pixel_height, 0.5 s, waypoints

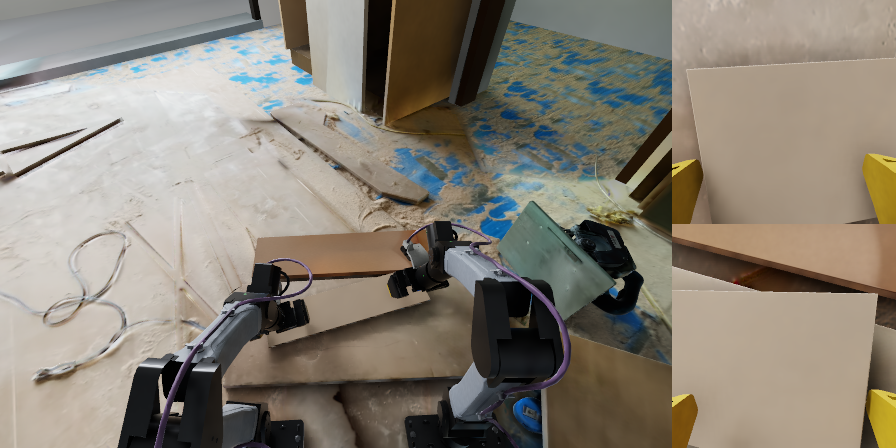R 175 754 449, -31 92 25, 91 22 34, 93. L -165 760 354, 7 94 33, 96 -15 24, 93. Camera 812, -3 74 67, 100 3 0

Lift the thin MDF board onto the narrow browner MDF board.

R395270070500505507500 L287288074510518487500
